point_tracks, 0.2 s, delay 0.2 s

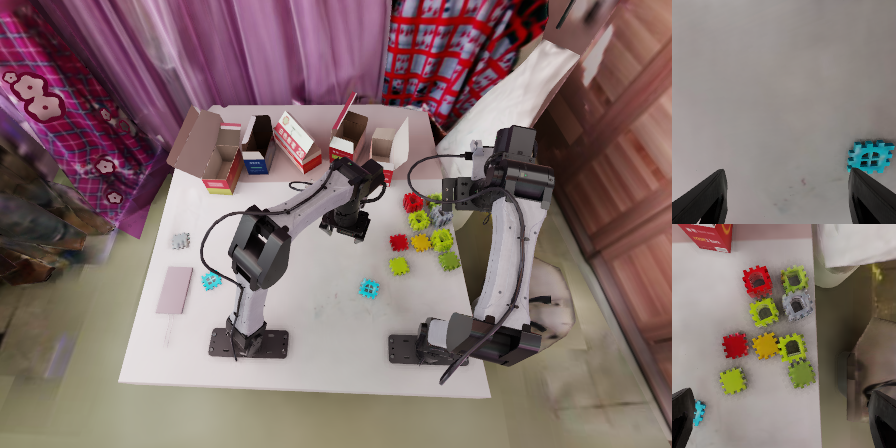R 288 -56 766, 1 3 100, 100 2 -1, 98. L 21 30 924, -3 53 85, 94 29 -15, 69. Camera 944, 0 -47 -88
0: (490.9, 192.2, 0.646)
1: (440.1, 198.1, 0.766)
2: (494.0, 199.1, 0.765)
10: (346.6, 209.7, 0.823)
11: (359.9, 240.3, 0.918)
12: (328.1, 230.3, 0.931)

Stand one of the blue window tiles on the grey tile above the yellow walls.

0: (490.9, 192.2, 0.646)
1: (440.1, 198.1, 0.766)
2: (494.0, 199.0, 0.765)
10: (361.9, 228.4, 0.815)
11: (374.0, 259.0, 0.907)
12: (340.8, 250.2, 0.918)
